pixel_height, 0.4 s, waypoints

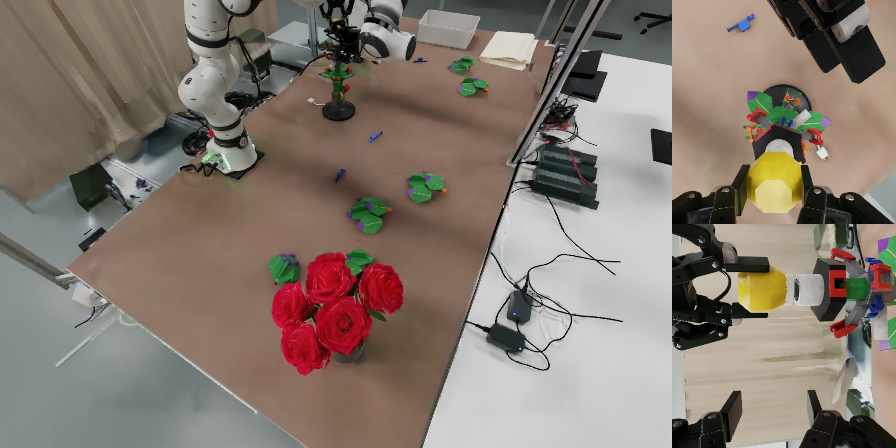R -42 500 1216, -74 18 65, 14 98 -12, 59. L -13 492 1321, 0 100 -1, -97 -1 -23, 44. Camera 866, -2 80 60, 100 3 0

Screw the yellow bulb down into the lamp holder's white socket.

R329040366500500500501 L337026372501588498460
